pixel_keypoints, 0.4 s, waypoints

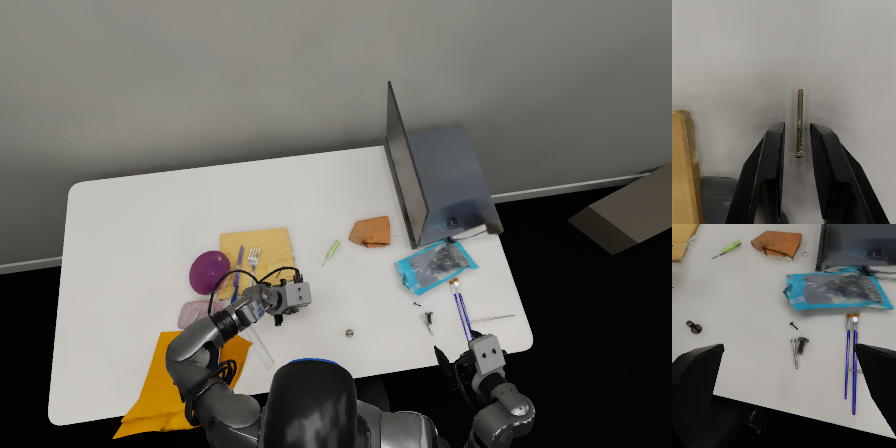R 244 240 797, -34 -45 83, 93 -32 21, 82. L -102 208 1001, 42 29 86, 17 90 -39, 16. Camera 1020, 1 -38 -93

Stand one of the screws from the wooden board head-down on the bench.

R659747500 L457605487461633495458607497
